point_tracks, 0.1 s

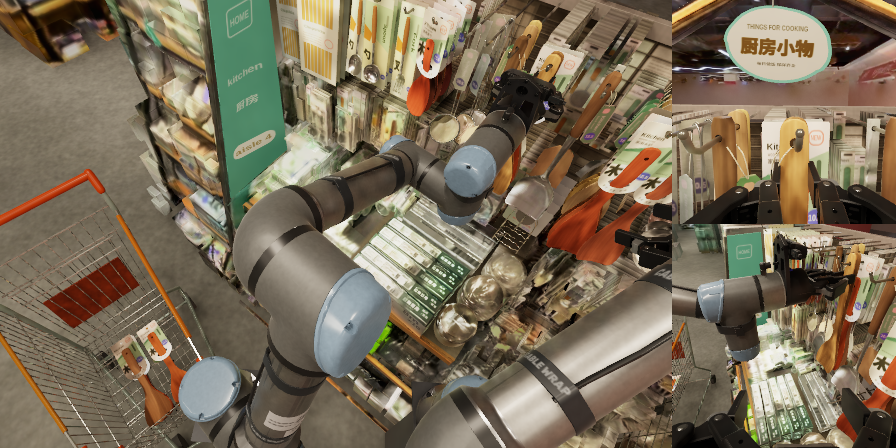R 442 -4 566, -44 -32 84, 86 -42 29, 88. L 407 -283 755, 63 -66 41, 78 52 -35, 28. Camera 1884, 1 -55 -84
0: (743.2, 252.0, 0.466)
1: (611.3, 237.2, 0.551)
2: (657.1, 206.5, 0.582)
10: (516.3, 113.3, 0.706)
11: (554.5, 85.1, 0.747)
12: (531.1, 75.7, 0.764)

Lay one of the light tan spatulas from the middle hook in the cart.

0: (743.3, 251.9, 0.466)
1: (611.4, 237.1, 0.551)
2: (657.2, 206.4, 0.582)
10: (516.8, 112.1, 0.699)
11: (547.5, 82.5, 0.748)
12: (537.6, 78.6, 0.755)
